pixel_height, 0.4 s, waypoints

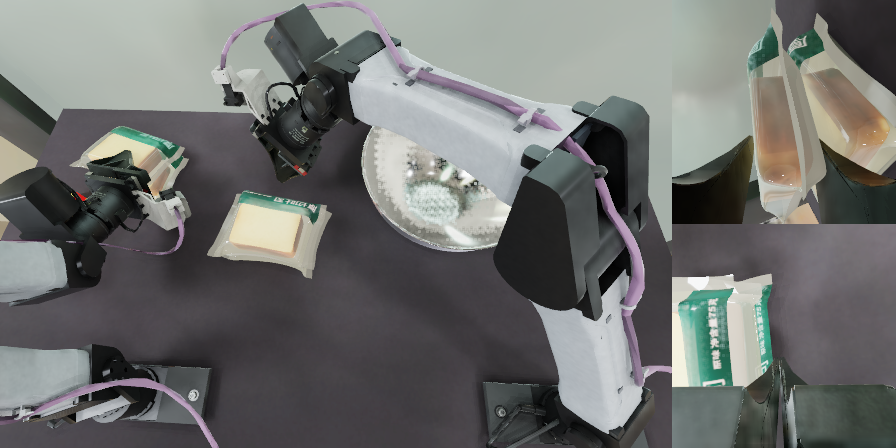R -105 462 289, -67 74 -2, 26 27 93, 0. L -380 487 327, 20 38 90, -5 92 -38, 43. Camera 555, -2 92 39, 100 3 0

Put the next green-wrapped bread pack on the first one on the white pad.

R278171098501498503500 L124180070502502503505
